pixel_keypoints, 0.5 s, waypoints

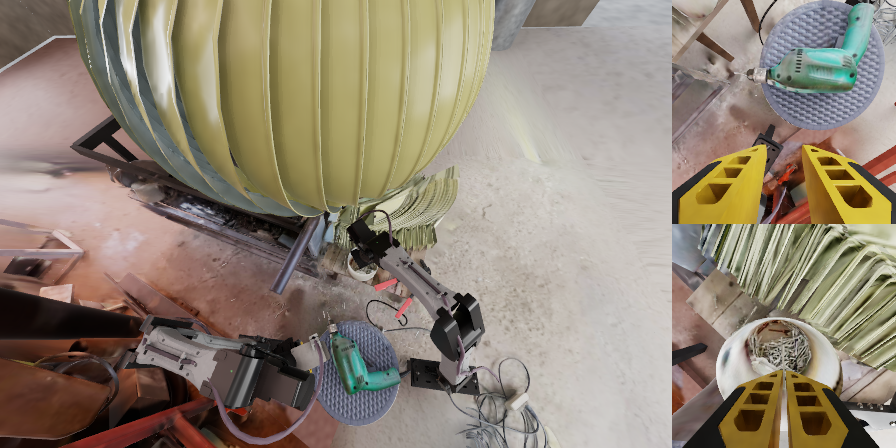R 105 119 812, -3 23 97, 90 -42 13, 1. L -85 357 578, 34 34 88, 42 78 -47, 30. Camera 887, -6 -49 -87

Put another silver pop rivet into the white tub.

R534547558525554548527553547 L442716500472718497465684503
